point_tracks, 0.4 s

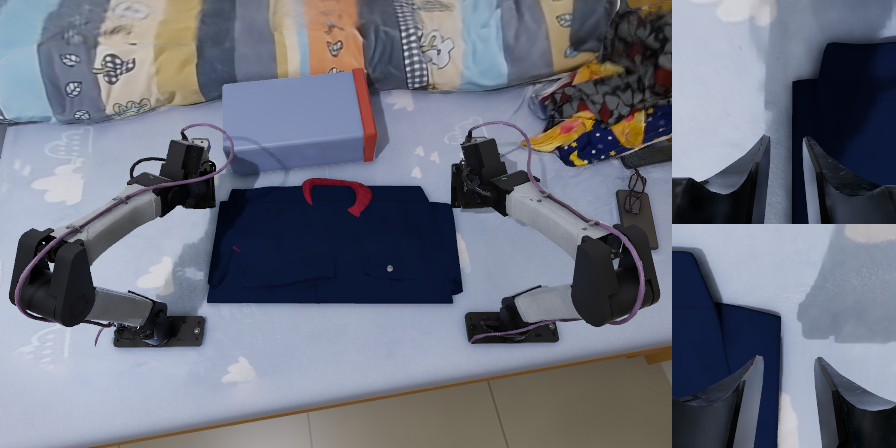R 309 -63 1027, 1 -16 99, 100 -3 -1, 36. L -317 -63 1041, 2 -17 99, 100 2 -2, 22. Camera 983, -2 -44 -90
0: (478.9, 203.8, 0.909)
1: (451.3, 198.5, 1.028)
2: (474.4, 197.9, 1.027)
10: (189.7, 204.4, 0.922)
11: (216.0, 198.5, 1.040)
12: (198.9, 198.3, 1.041)

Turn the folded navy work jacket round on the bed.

0: (473.7, 205.1, 0.920)
1: (447.7, 198.1, 1.038)
2: (470.3, 197.9, 1.037)
10: (195.5, 205.5, 0.934)
11: (220.2, 198.6, 1.052)
12: (203.5, 198.6, 1.052)
